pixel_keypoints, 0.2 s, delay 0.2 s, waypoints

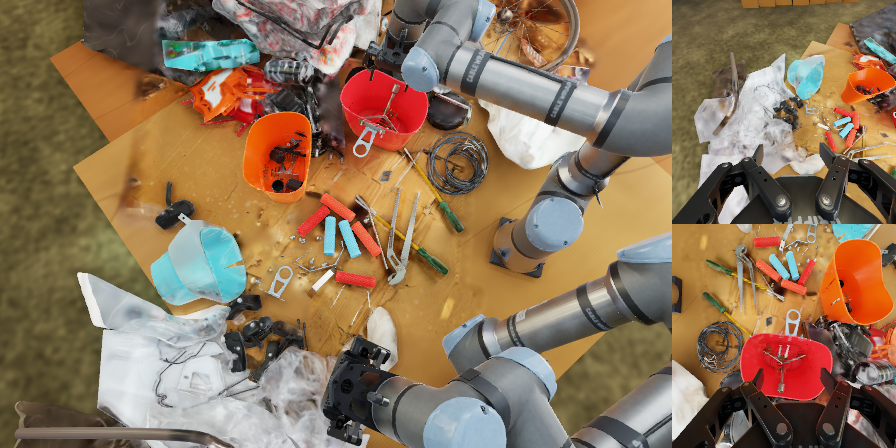R 132 -351 1110, -11 41 90, -95 -31 3, 87. L 1 261 734, -46 12 88, 36 -88 30, 88. Camera 1213, 0 -31 -95

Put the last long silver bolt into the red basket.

R563239502573304502531283502 L539758500513685501488784499
